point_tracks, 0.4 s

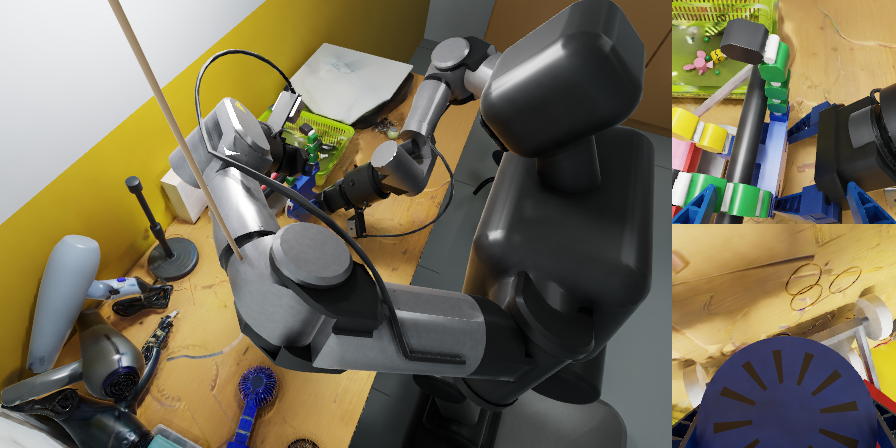R -73 -46 997, -73 24 63, -52 39 -76, 84. L -83 -124 813, 28 -8 96, 91 32 -24, 68. Camera 866, 0 -59 -81
0: (342.5, 191.4, 0.921)
1: (318.3, 198.5, 1.036)
2: (293.9, 213.4, 0.958)
10: (268.4, 158.2, 0.699)
11: (314.4, 168.9, 0.802)
12: (275.7, 156.4, 0.824)

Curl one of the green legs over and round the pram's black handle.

0: (342.5, 191.4, 0.921)
1: (313.8, 201.2, 1.021)
2: (299.0, 210.3, 0.973)
10: (257.6, 157.4, 0.715)
11: (305.5, 169.7, 0.816)
12: (268.5, 155.7, 0.841)
